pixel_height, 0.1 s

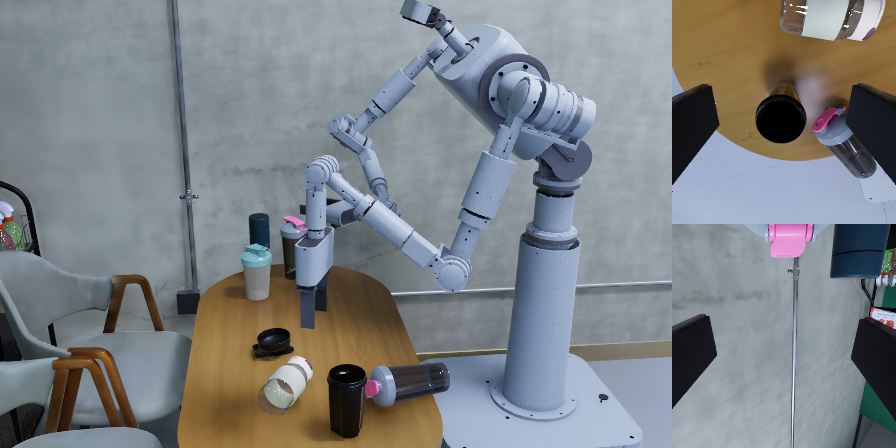R -69 720 2135, -76 8 65, -65 -2 -76, 88. L -47 713 1390, -2 100 -7, 25 7 97, 88. Camera 985, 0 34 94, 100 0 0

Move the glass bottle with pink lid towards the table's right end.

R314207262501500500500 L306319251493529497499
